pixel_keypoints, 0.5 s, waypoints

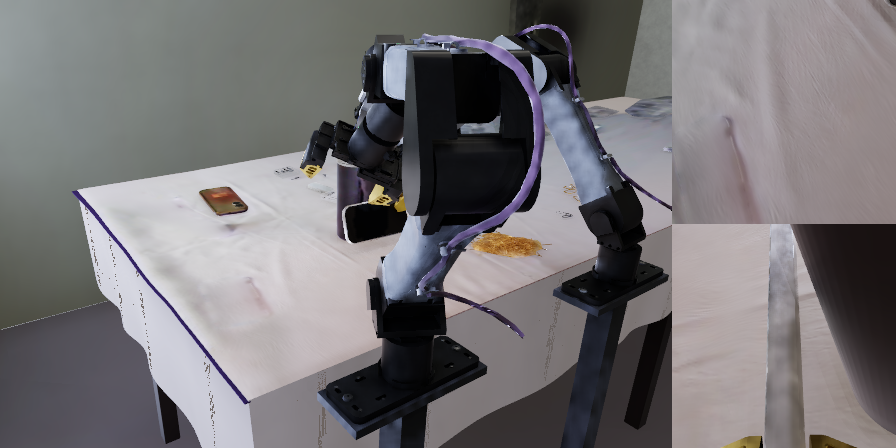R 121 -37 1093, -65 65 -40, -53 0 85, 10. L 12 -62 830, -38 48 79, 91 36 21, 92. Camera 448, 0 -93 -38

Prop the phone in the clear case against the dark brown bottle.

R595433508565487510559488503 L509344480527443478451438465
